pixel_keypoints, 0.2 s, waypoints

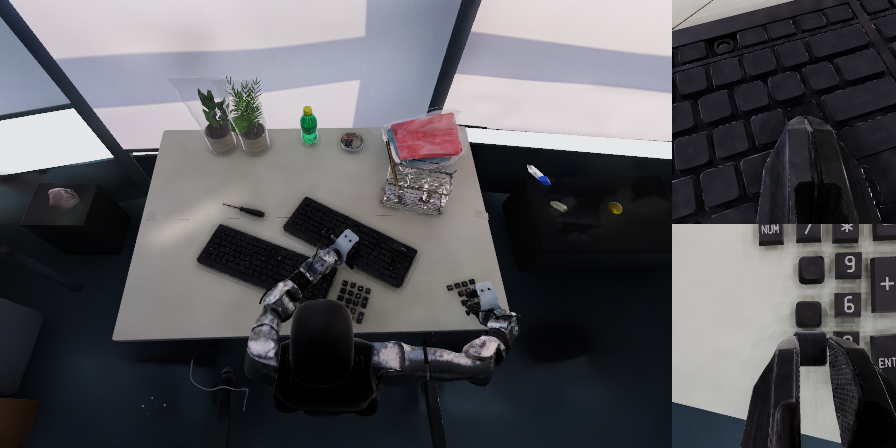R 403 243 1101, -15 -6 99, 97 -22 13, 14. L 62 72 1213, 59 -23 78, 68 66 -32, 0. Camera 1129, 1 -46 -89

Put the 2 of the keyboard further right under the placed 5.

R658642500633626501638622499 L494555510517545513513539514
